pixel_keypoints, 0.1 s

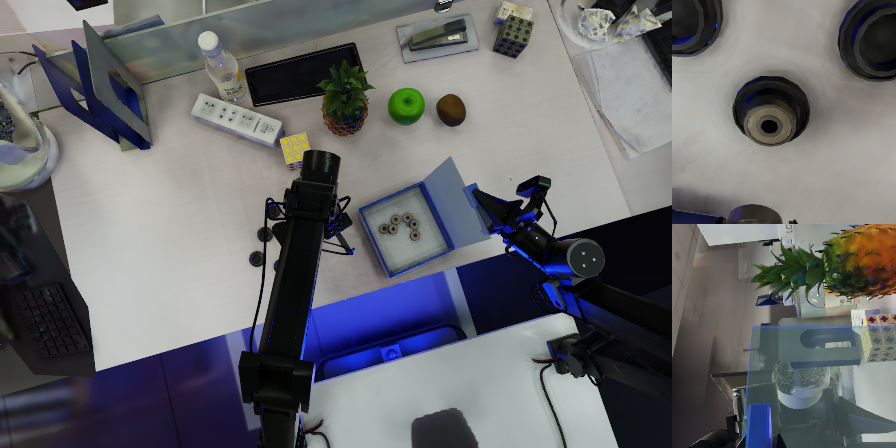R 248 -49 722, -76 -65 3, -11 19 98, 8. L -8 -15 838, 13 8 99, -53 -83 14, 21. Camera 882, 1 -13 -99

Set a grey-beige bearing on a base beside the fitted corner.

R692524501641458508636462497 L467478500475477499483495501
